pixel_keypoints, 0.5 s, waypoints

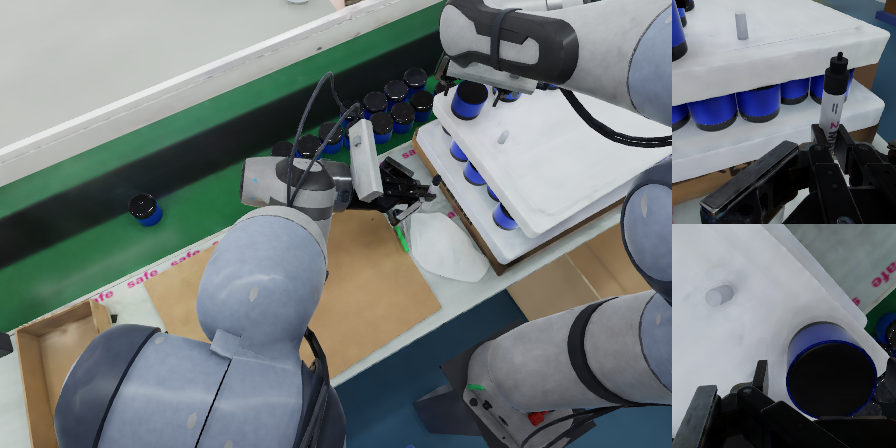R 254 -239 904, 0 41 91, -96 -25 12, 88. L 171 -57 887, 93 3 36, 12 91 -40, 13. Camera 970, 0 -40 -92

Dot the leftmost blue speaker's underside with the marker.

R652246499644318505623311495 L533449500592461503590448497
